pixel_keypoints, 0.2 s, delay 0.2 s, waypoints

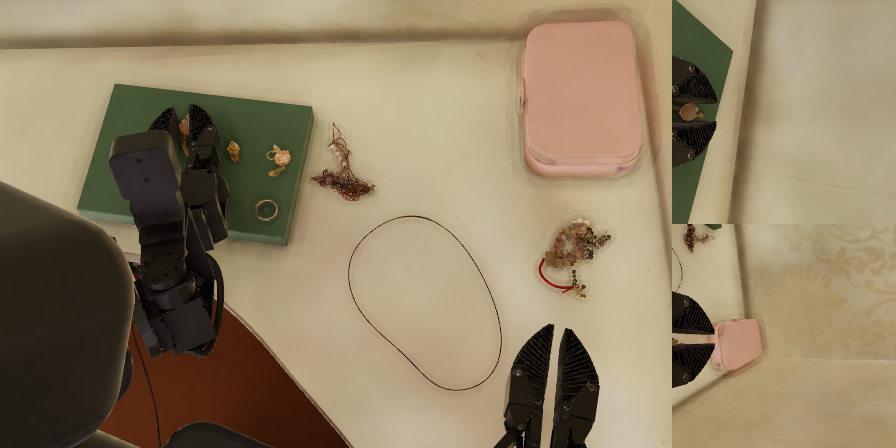R 164 92 671, 23 -77 59, 97 19 -14, 8. L -158 -105 933, -9 -71 70, 99 -16 -4, 15. Camera 870, -9 -37 -93

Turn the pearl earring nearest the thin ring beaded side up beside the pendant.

R701887501702679500733688501 L343465497359344499335350498
